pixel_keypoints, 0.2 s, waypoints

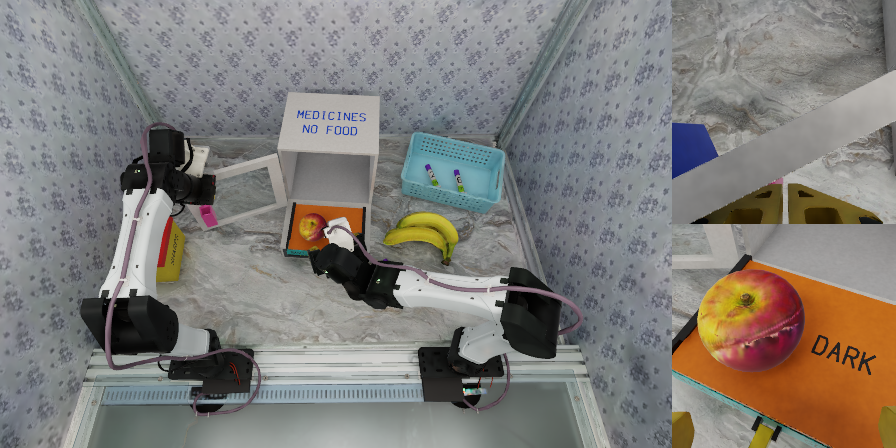R -8 50 892, -30 -41 86, 93 -31 18, 77. L -310 -76 878, 5 0 100, 100 8 -5, 0. Camera 978, 0 -50 -86

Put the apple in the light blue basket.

R524538503478536485511496505 L348445500375453500367452500
